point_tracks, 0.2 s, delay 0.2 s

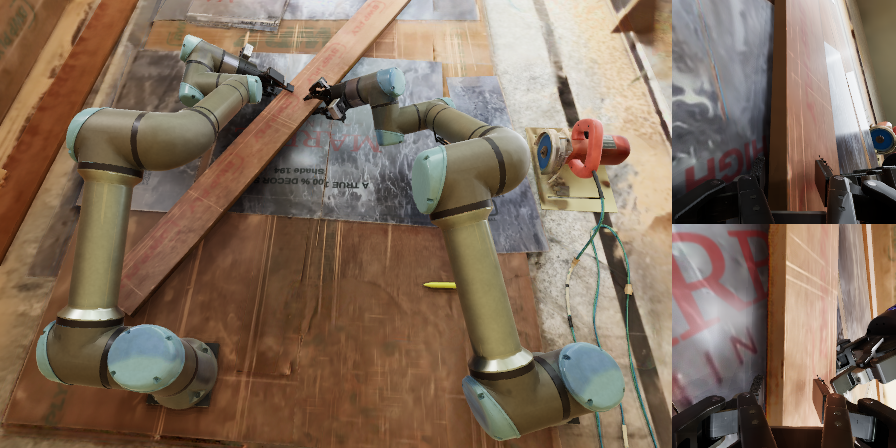R -74 -370 1273, -73 -2 68, -50 -66 -56, 46. L -153 -419 1302, 86 23 46, 50 -12 -86, 47. Camera 992, -1 -47 -88
0: (340.6, 97.0, 1.191)
1: (317.6, 113.1, 1.292)
2: (306.1, 95.4, 1.255)
10: (251.4, 76.5, 1.247)
11: (291.8, 87.3, 1.273)
12: (283.4, 95.6, 1.331)

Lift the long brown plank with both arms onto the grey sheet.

0: (341.2, 97.9, 1.191)
1: (314.6, 108.3, 1.280)
2: (310.3, 101.6, 1.266)
10: (251.0, 76.3, 1.248)
11: (288.7, 89.8, 1.293)
12: (285.6, 92.9, 1.314)
